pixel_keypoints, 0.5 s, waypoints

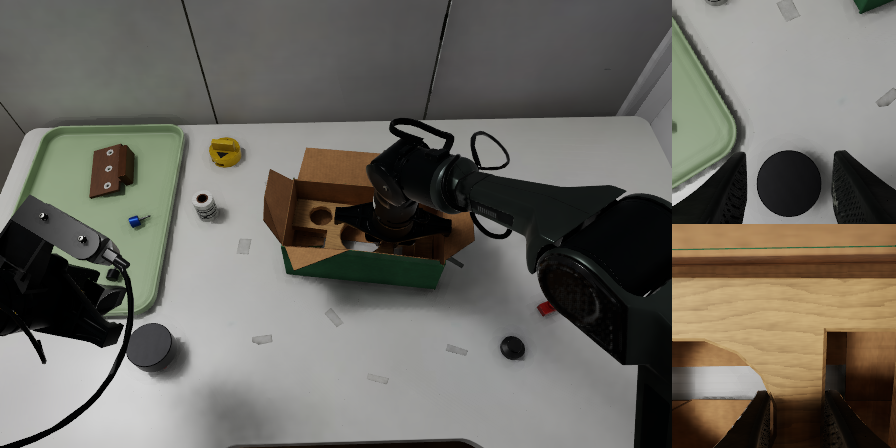R 81 22 757, 1 37 93, 99 12 -6, 22. L -255 70 533, 28 3 96, 87 42 -26, 35. Camera 698, 0 -53 -85

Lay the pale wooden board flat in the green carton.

R561480510535522510571528508 L167614500288612500251578500
